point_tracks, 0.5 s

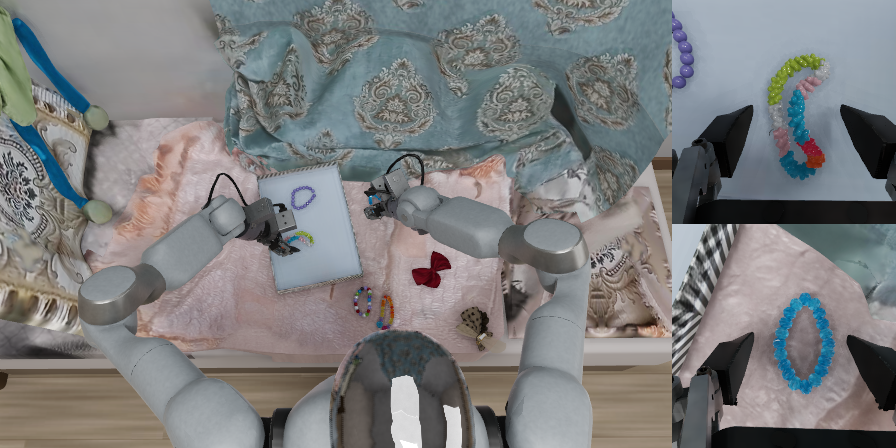R 113 -55 1553, -25 -6 97, 86 -47 19, 73. L -111 40 1510, 49 19 85, 30 88 -37, 68. Camera 1427, -1 -39 -92
0: (392.3, 205.0, 1.437)
1: (362.8, 211.9, 1.544)
2: (391.5, 196.2, 1.562)
10: (267.4, 231.0, 1.408)
11: (298.8, 254.0, 1.493)
12: (289.9, 224.6, 1.526)

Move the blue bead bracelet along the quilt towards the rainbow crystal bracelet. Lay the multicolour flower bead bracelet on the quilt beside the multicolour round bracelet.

0: (392.3, 206.6, 1.446)
1: (374.4, 207.2, 1.560)
2: (380.6, 203.8, 1.564)
10: (267.5, 232.1, 1.417)
11: (295.1, 243.4, 1.516)
12: (293.0, 236.8, 1.523)
